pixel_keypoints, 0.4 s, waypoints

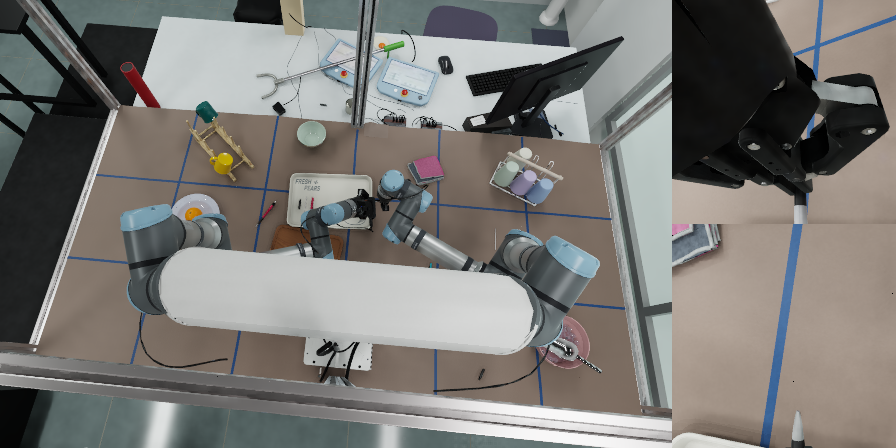R 199 -103 1692, -1 17 99, 7 98 -17, 10. L 149 -97 1689, 54 -20 82, 7 98 20, 9. Camera 1650, 1 -35 -94

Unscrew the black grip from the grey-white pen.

R551475502545463497546468503 L520456500534467497534462502
